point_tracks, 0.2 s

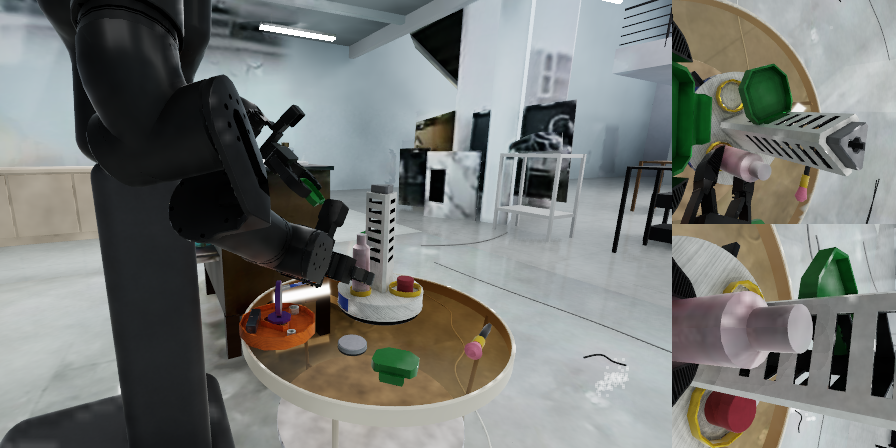R 60 125 801, 54 32 77, 79 13 -61, 38. L -54 -76 861, 70 71 -2, -24 21 -95, 78. Camera 377, 1 -98 -21
0: (333.4, 265.8, 0.708)
1: (351.5, 274.7, 0.818)
2: (372.2, 280.2, 0.783)
10: (281.1, 159.9, 0.863)
11: (308.3, 196.4, 0.814)
12: (319.8, 191.6, 0.907)

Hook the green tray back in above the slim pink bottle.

0: (327.8, 263.8, 0.721)
1: (350.7, 274.0, 0.825)
2: (366.0, 278.7, 0.795)
10: (281.1, 159.9, 0.863)
11: (309.2, 196.0, 0.821)
12: (319.0, 191.9, 0.899)
